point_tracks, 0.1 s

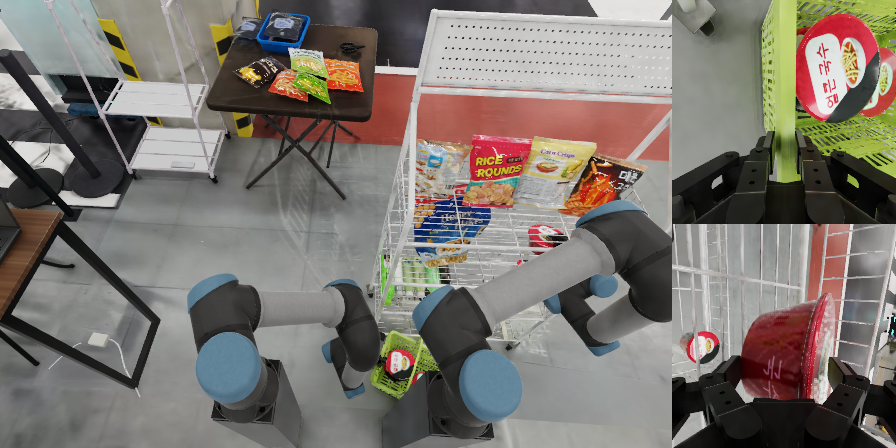R 768 86 1353, -2 -31 95, 1 -95 -31, 75. L 174 597 1607, 32 66 68, 84 14 -53, 17. Camera 1849, 2 -56 -83
0: (568.5, 261.3, 1.239)
1: (545.8, 259.8, 1.368)
2: (550.7, 235.4, 1.338)
10: (369.4, 350.9, 1.525)
11: (380.4, 364.4, 1.597)
12: (372.7, 361.5, 1.616)

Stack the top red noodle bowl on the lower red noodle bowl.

0: (568.6, 261.2, 1.238)
1: (546.2, 258.1, 1.365)
2: (550.4, 236.8, 1.339)
10: (369.4, 350.9, 1.525)
11: (378.7, 363.7, 1.601)
12: (374.4, 362.2, 1.612)
